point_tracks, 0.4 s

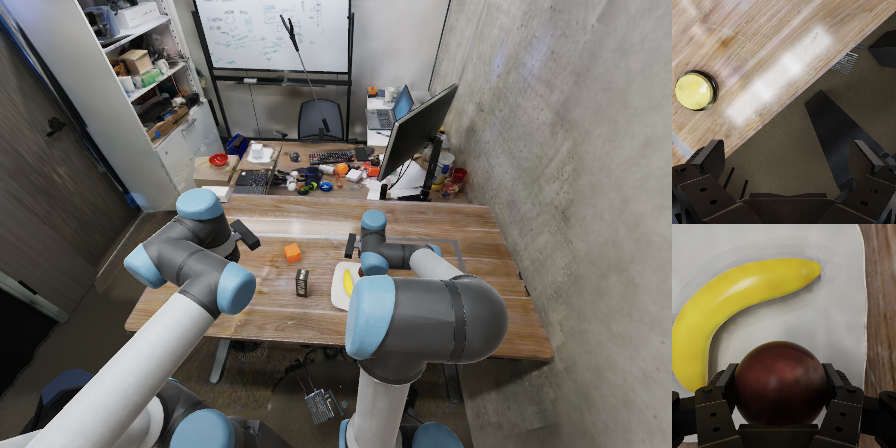R 112 180 1054, -1 67 74, 21 -72 66, 53. L -268 156 752, -1 68 73, 70 53 -48, 85. Camera 979, 1 -68 -74
0: (368.9, 253.0, 0.965)
1: (364.5, 280.4, 1.030)
2: (367.2, 264.1, 1.078)
10: (223.3, 255.6, 0.664)
11: (246.7, 295.2, 0.727)
12: (225.9, 270.6, 0.777)

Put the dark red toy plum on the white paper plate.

0: (368.4, 257.8, 0.985)
1: (364.9, 279.8, 1.063)
2: (366.1, 272.3, 1.086)
